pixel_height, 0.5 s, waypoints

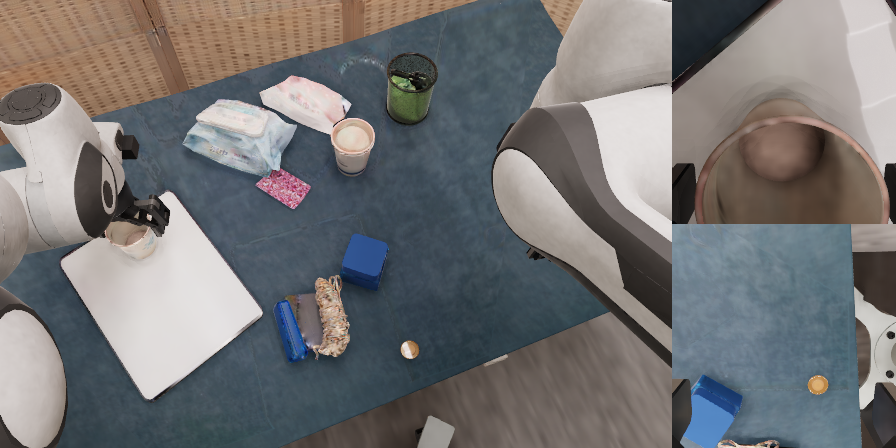R 215 566 284, 1 100 -2, 25 -2 -97, 85. L -333 802 378, 0 100 0, 100 0 2, 85. Camera 871, 0 90 44, 100 0 0

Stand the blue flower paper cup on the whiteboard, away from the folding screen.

L133233058500501500500
